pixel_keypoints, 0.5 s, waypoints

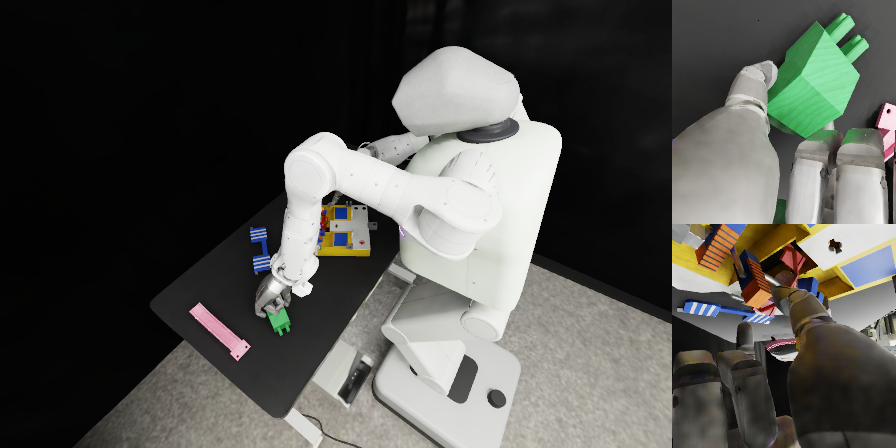R -49 -82 1187, -35 80 50, 93 24 26, 34, tips -48 -75 198, -45 -117 199, -24 -79 96, -4 -83 91, 16 -88 80. L -187 270 949, 14 82 56, -87 37 -33, 61, tips -51 61 200, -51 134 200, -25 76 100, -5 79 94, 14 82 85. Camera 935, 0 -67 -74

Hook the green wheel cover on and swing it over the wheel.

R498429500480466499495473501t500499500i500501500r500500500l500500500 L431588499433634505449622495t502505499i502494500r500500500
